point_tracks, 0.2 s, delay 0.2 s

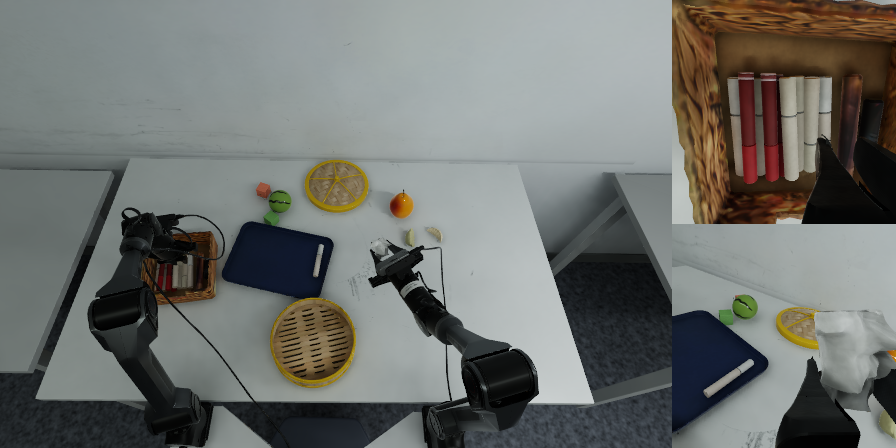R 116 66 986, -43 -61 66, 87 -47 13, 42. L -434 98 1074, 3 42 91, 99 -15 3, 23. Camera 1045, 2 -54 -84
0: (407.3, 283.5, 0.906)
1: (370.9, 255.7, 0.982)
2: (391.9, 244.0, 0.990)
10: (160.8, 243.3, 0.965)
11: (187.8, 258.2, 1.075)
12: (172.3, 260.5, 1.074)

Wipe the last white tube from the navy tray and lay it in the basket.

0: (407.2, 283.4, 0.906)
1: (371.6, 255.2, 0.982)
2: (391.2, 244.4, 0.989)
10: (181.8, 237.0, 0.941)
11: (206.8, 253.3, 1.050)
12: (191.0, 254.9, 1.049)
